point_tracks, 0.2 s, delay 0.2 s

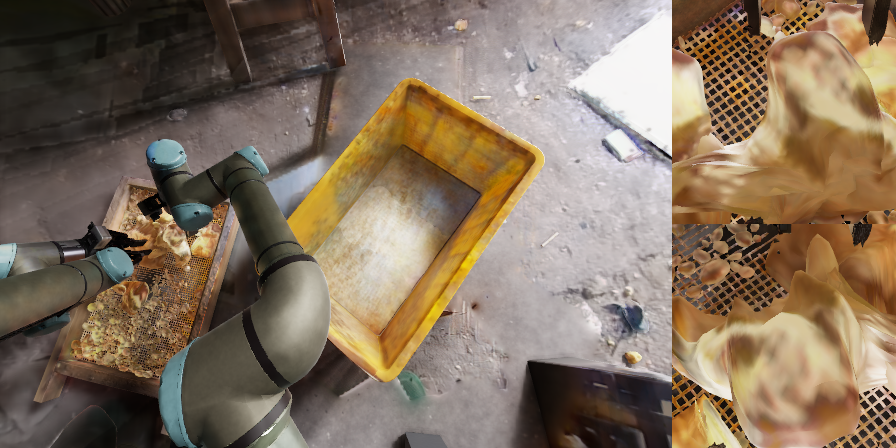R -446 3 920, -29 48 83, -63 -75 21, 60. L -550 69 895, 36 -3 93, 62 75 -21, 31. Camera 967, -6 -26 -96
0: (178.9, 203.4, 0.821)
1: (191.5, 235.5, 0.912)
2: (177.2, 215.1, 0.929)
10: (98.6, 253.1, 0.783)
11: (147.8, 255.0, 0.889)
12: (139.1, 241.3, 0.900)

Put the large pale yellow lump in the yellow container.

0: (181.7, 209.8, 0.855)
1: (194.6, 240.3, 0.946)
2: (180.0, 221.3, 0.963)
10: (114.0, 256.0, 0.815)
11: (159.6, 256.4, 0.923)
12: (150.5, 244.0, 0.933)
